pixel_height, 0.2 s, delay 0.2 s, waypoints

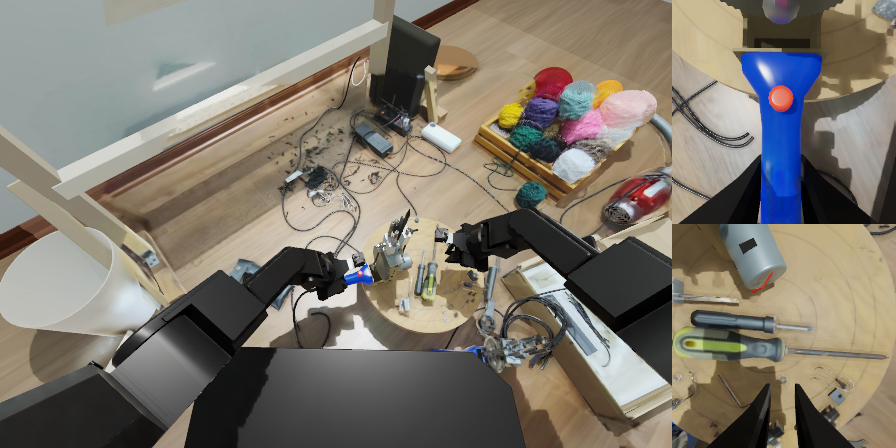R 279 689 302, -32 94 14, 18 -8 98, 18. L 9 746 257, 45 89 12, 27 0 -96, 27. Base. Camera 768, -1 87 50, 100 1 0

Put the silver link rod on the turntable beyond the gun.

R443251113501491533501 L342282022500499500490 B500500500
